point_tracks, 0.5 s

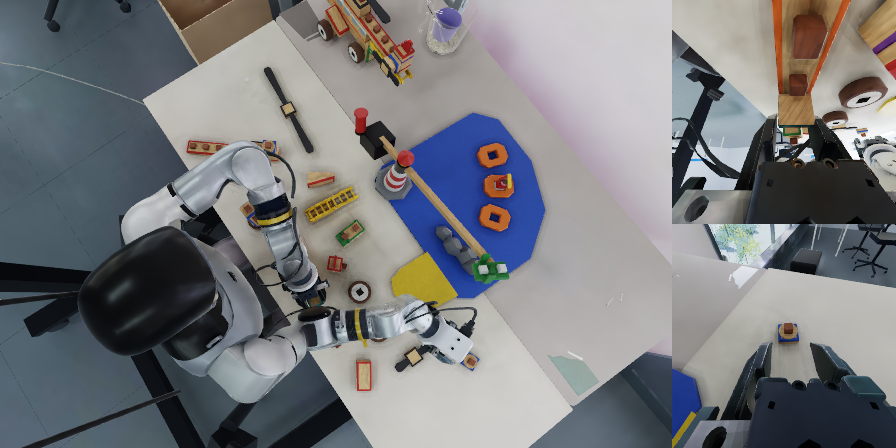R 260 272 822, 69 60 40, -61 78 -14, 42. L -45 166 833, 21 64 74, 94 -35 3, 31. Camera 900, 0 -19 -98
0: (424.3, 323.1, 0.774)
1: (466.1, 339.2, 0.826)
2: (449.7, 363.5, 0.817)
10: (299.3, 270.3, 0.745)
11: (326.1, 296.7, 0.834)
12: (304.0, 305.1, 0.833)

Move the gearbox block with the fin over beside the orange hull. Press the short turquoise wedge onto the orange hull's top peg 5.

0: (424.4, 323.1, 0.774)
1: (466.3, 339.0, 0.826)
2: (449.5, 363.7, 0.817)
10: (299.0, 269.1, 0.744)
11: (319.5, 298.5, 0.832)
12: (310.8, 301.8, 0.832)
